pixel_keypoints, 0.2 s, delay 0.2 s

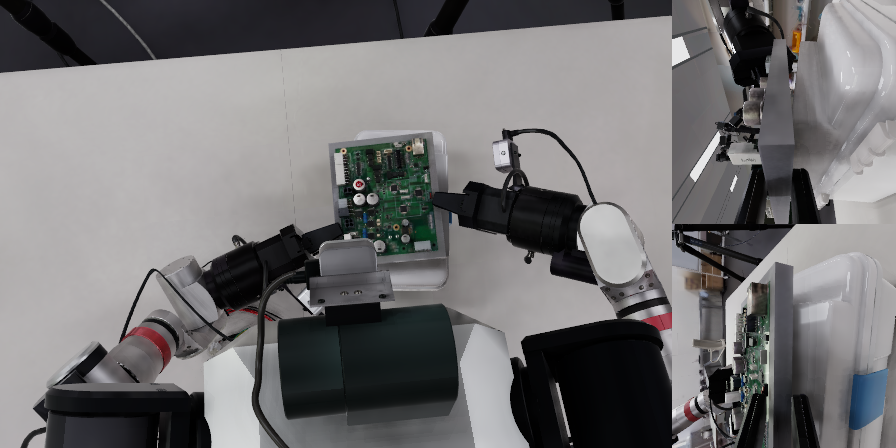R 164 -31 1060, -81 -20 55, 54 10 84, 17. L -2 11 1080, 90 -43 -4, 12 15 98, 16. Camera 1212, 0 -15 -99

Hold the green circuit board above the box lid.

R692485462611460471616463458 L427558465500508458499505472
